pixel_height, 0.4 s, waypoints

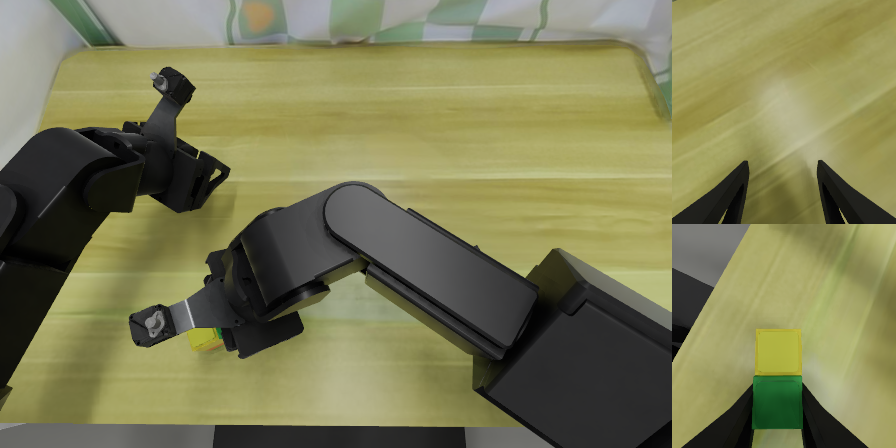R -125 411 27, -49 84 -22, -42 -1 91, 31. L -178 410 227, 30 81 49, 86 -1 -52, 52. Camera 473, -1 95 33, 100 1 0

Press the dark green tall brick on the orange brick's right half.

R246322044499501495487 L207164063500500500501
